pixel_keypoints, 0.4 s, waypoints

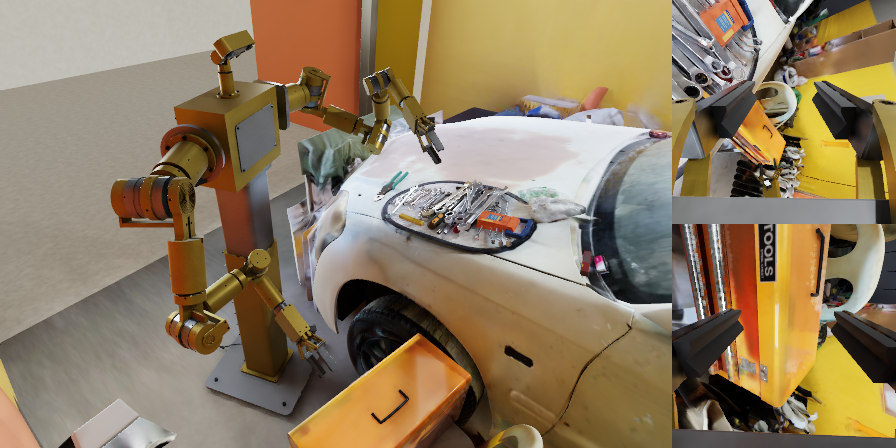R -19 429 1161, 62 76 -18, 34 -48 -81, 85. L 330 -222 1296, 36 83 -43, -12 -42 -90, 58. Camera 787, 0 -83 -56

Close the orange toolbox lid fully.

done
